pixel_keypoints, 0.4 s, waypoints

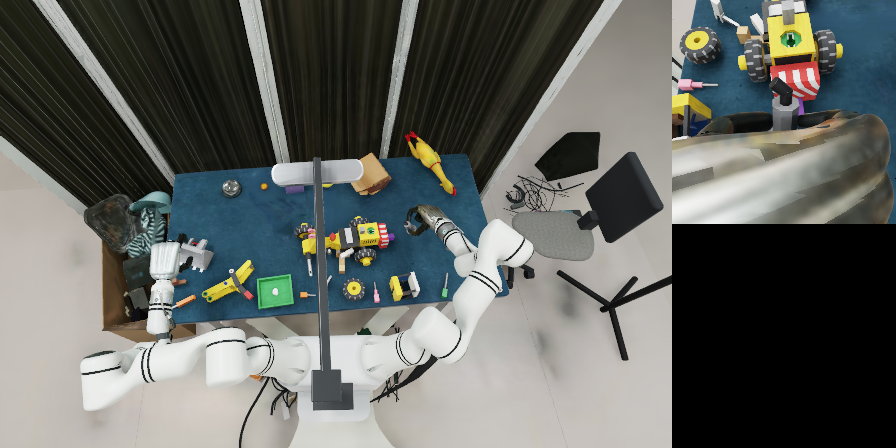R 250 10 1352, -70 38 60, -4 -86 50, 21, tips -5 92 119, -20 112 147, -18 82 83, -33 77 73, -53 77 67. L -452 79 1213, 31 -20 93, -17 -97 -15, 43, tips -4 87 143, 13 125 161, 19 77 104, 39 77 99, 54 76 80. Camera 1356, 0 -45 -89

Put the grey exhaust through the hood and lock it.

R586480502552501482550494474t500500500i500500500 L325555500351522499356555500i500500500r500500500
